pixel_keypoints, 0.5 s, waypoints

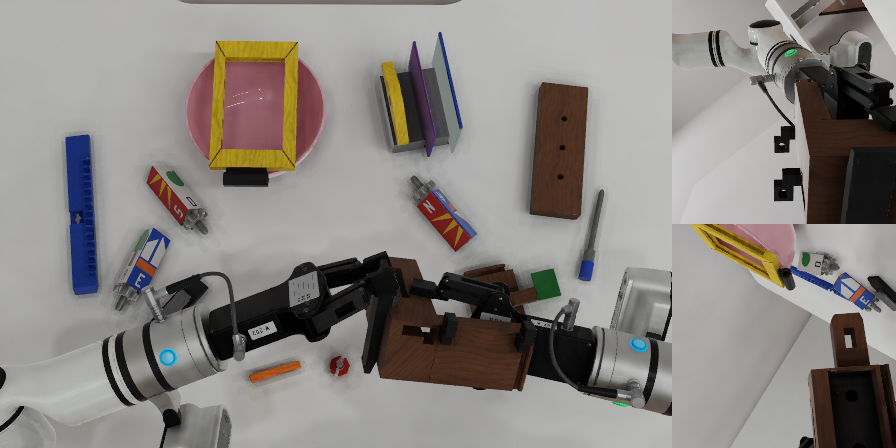R 72 81 744, -97 -20 11, -15 92 35, 52. L 32 40 698, 93 -35 -7, -7 -37 93, 22. Camera 950, 0 -27 -96

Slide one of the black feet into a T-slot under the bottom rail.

R728692500589620510583669490 L399677507538591493540608522
